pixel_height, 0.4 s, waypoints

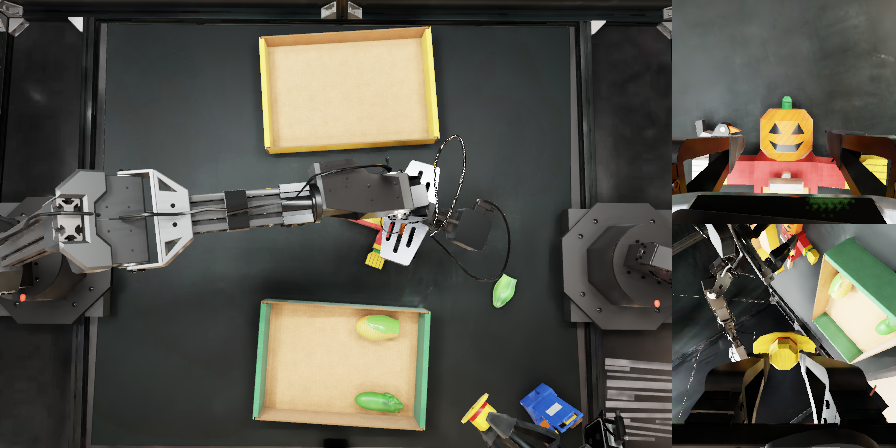R 192 636 -203, -72 30 63, -14 82 -55, 28. L 121 804 64, 26 96 -7, -31 1 -95, 61. Camera 847, 0 100 7, 100 0 0

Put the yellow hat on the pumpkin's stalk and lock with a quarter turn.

R490424212500500500489 L408224020500501502501
